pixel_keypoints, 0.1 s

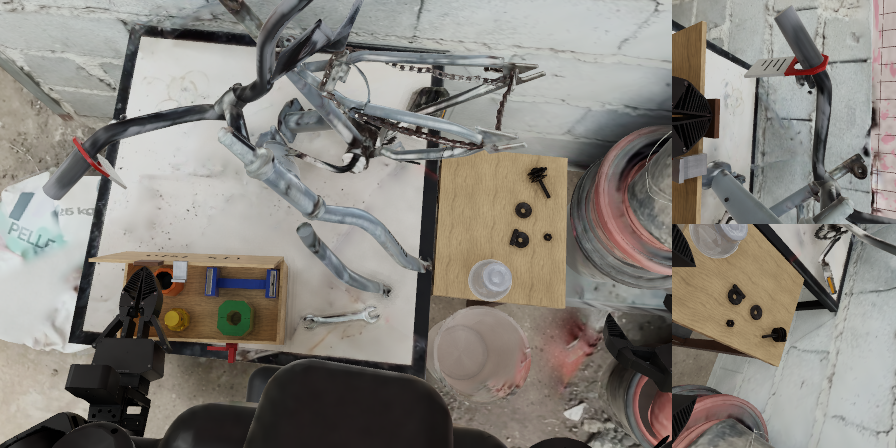R 466 123 874, -24 -64 73, 95 -29 6, 94. L -277 79 806, 2 -89 46, 100 2 0, 0. Camera 1051, 0 -22 -98

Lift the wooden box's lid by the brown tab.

L296687498318565496305564496
